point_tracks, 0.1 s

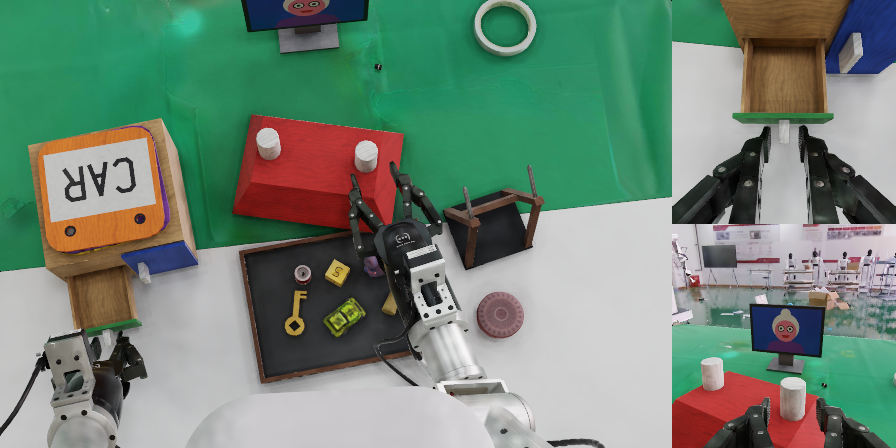R 52 -60 1266, -30 -79 54, 95 -30 9, 49. L -304 163 1253, -11 -28 95, 98 -21 5, 27. Camera 1314, 0 -26 -97
0: (404.6, 250.6, 1.201)
1: (350.4, 187.0, 1.263)
2: (398.5, 172.0, 1.269)
10: (97.2, 386.1, 1.139)
11: (126.2, 342.0, 1.255)
12: (91.3, 349.8, 1.252)

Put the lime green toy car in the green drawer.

0: (398.4, 234.8, 1.212)
1: (344.9, 172.2, 1.274)
2: (393.5, 157.7, 1.280)
10: (97.2, 386.2, 1.139)
11: (126.4, 342.0, 1.255)
12: (91.2, 349.9, 1.252)
